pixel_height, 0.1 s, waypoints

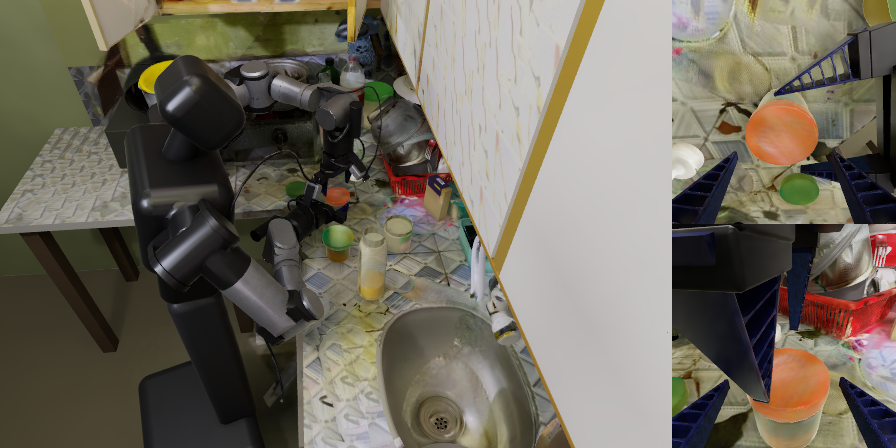R -13 914 1067, 52 12 85, 85 0 -52, 103. L -5 881 1079, 0 100 1, -73 1 -68, 91. Camera 986, 0 69 72, 100 1 0

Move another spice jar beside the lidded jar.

R332197083500500501501 L337183124499498500502
